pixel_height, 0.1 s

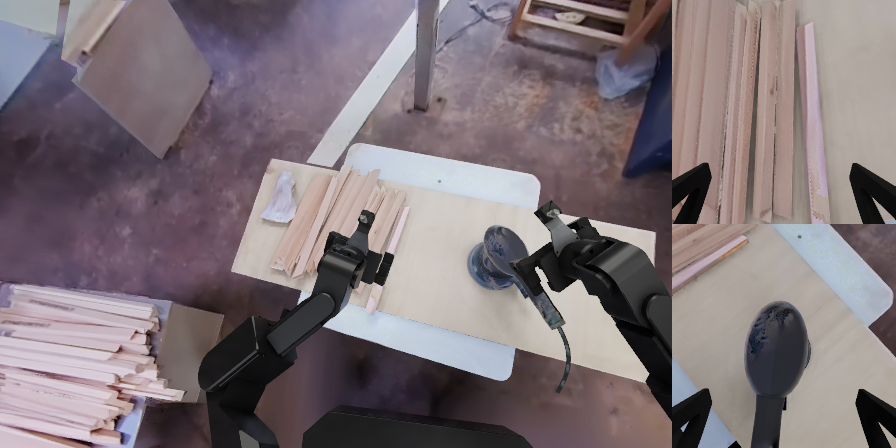R 254 742 203, -29 86 42, 84 1 55, 99. L -67 839 243, 20 87 45, 91 1 -42, 94. Base. Camera 952, -14 93 34, 99 15 0

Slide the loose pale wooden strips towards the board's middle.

R529252198496502497500 L376245100496502502501 B500500500
